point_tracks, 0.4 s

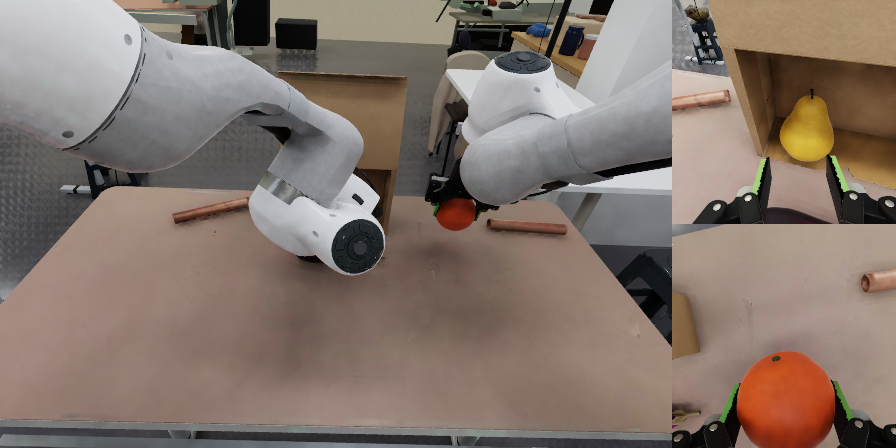R 247 -22 765, 1 55 84, 98 14 -11, 76. L -44 -21 770, -22 -15 96, 97 -17 19, 54. Camera 559, 4 -78 -62
0: (472.0, 175.1, 0.665)
1: (431.5, 209.9, 0.771)
2: (478.7, 216.5, 0.760)
10: (325.8, 222.4, 0.655)
11: (331.9, 210.9, 0.777)
12: (297.3, 216.7, 0.763)

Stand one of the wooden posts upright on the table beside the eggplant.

0: (439.4, 184.1, 0.645)
1: (413.6, 208.7, 0.760)
2: (441.0, 212.3, 0.754)
10: (301.2, 215.8, 0.633)
11: (310.6, 209.1, 0.757)
12: (275.8, 220.8, 0.742)
